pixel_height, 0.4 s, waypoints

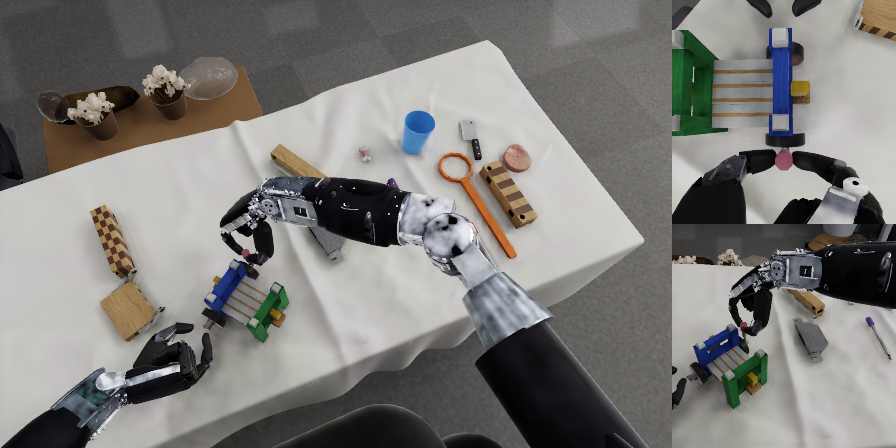R -152 694 287, -17 92 -35, -87 3 49, 13, tips 27 24 141, 16 59 139, 2 26 75, -14 30 76, -32 34 79. L -221 714 160, 43 34 84, 89 3 -46, 21, tips -15 26 140, -5 71 136, 6 33 70, 22 35 69, 39 39 69. Camera 764, 1 89 45, 100 -1 0

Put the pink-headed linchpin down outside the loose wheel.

R246257065501500500487t500500500i500500500 L199332049500500500505t500502499i500499500r500500500
